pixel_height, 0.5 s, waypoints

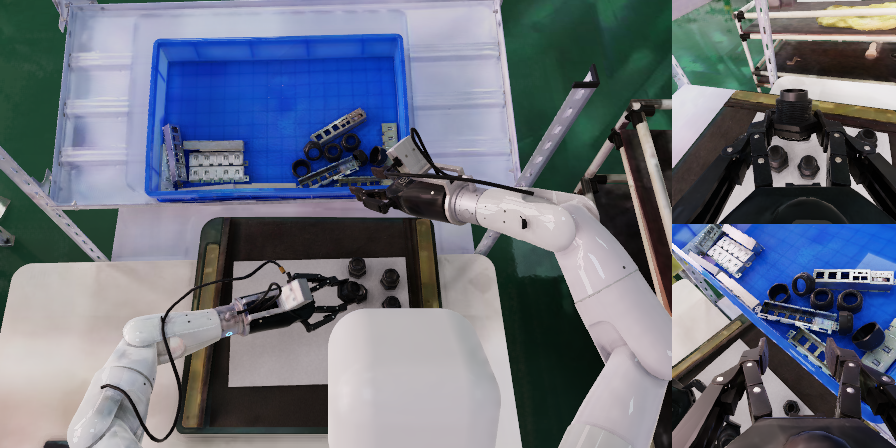R 58 1034 557, -63 61 48, 68 12 73, 54. L 27 1220 395, 87 35 34, 33 9 -94, 41. Camera 1441, 0 91 41, 100 0 0

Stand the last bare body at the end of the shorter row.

R380217382491492504501 L348292221499497497459
